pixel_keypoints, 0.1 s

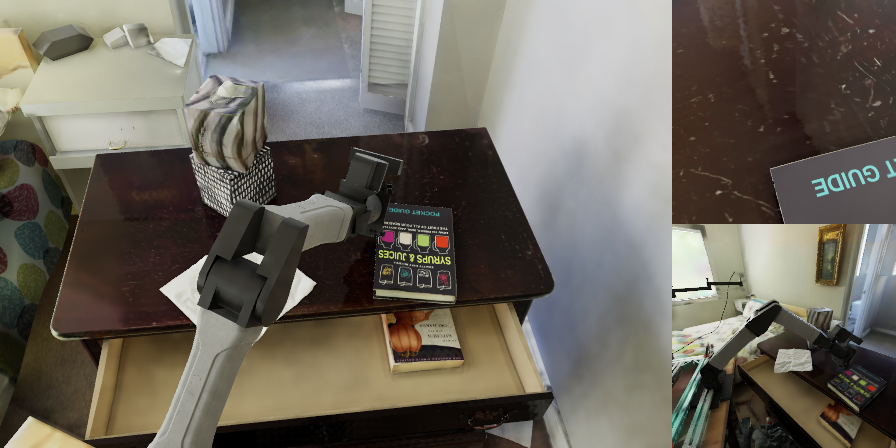R 69 2 1118, 29 -11 95, 93 28 -25, 7. Camera 860, 0 -67 -74

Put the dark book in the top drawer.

R535529490544515491560524489
